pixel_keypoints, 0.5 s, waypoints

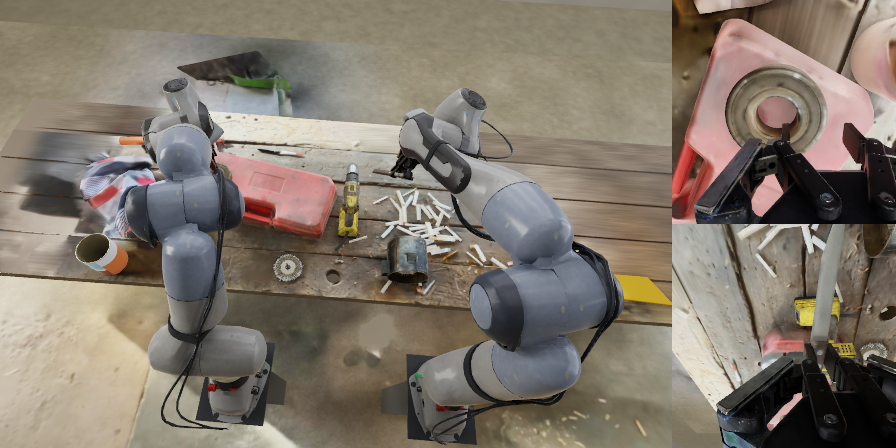R 178 -156 1088, -36 35 86, -15 89 -43, 15. L -436 -224 1288, 0 45 89, -21 -87 44, 56. Camera 1200, 2 -46 -89

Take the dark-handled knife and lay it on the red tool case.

R507358540494388533492395539 L395338412416367413412389412
